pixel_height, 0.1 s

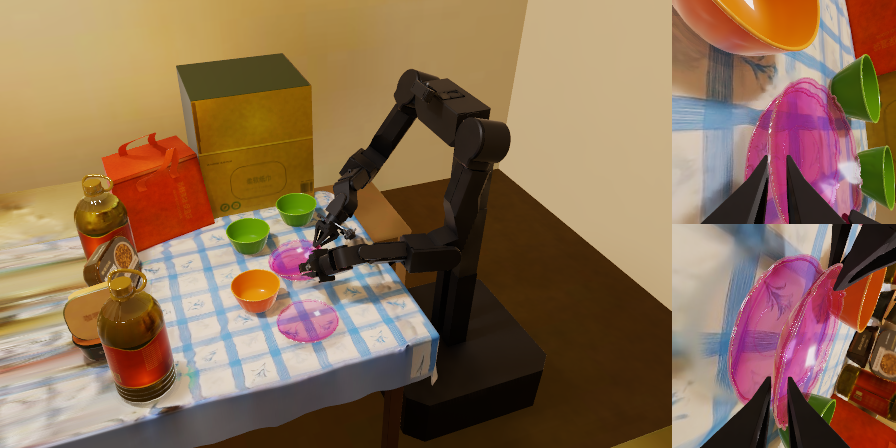R -63 1165 1583, -57 66 -49, -51 -75 -42, 12. L -98 1177 1456, -72 59 36, -23 -70 68, 13. Camera 1243, 0 56 83, 100 0 0

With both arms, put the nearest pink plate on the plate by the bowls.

R323241079499503494536 L308274080500496500533
